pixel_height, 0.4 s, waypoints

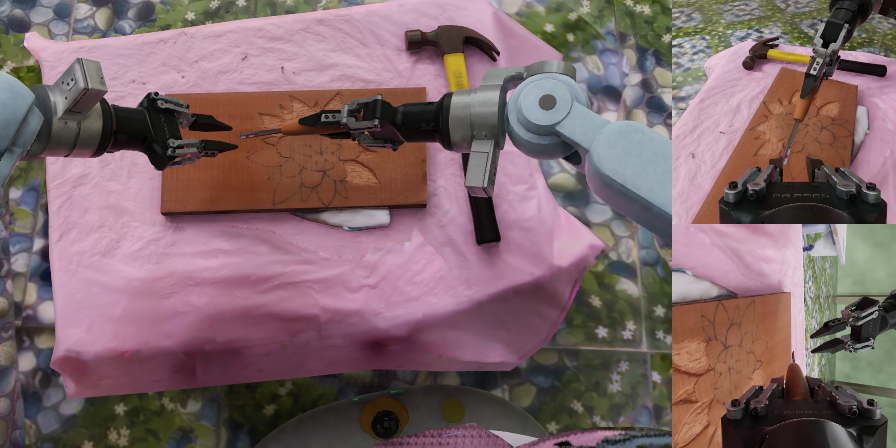R -33 867 383, -93 35 13, -35 -94 0, 24. L -137 865 366, 70 68 21, 32 -4 -95, 26. Camera 957, 0 96 28, 100 0 0

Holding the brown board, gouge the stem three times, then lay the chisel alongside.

R307122097501497491476 L199164079493472515489
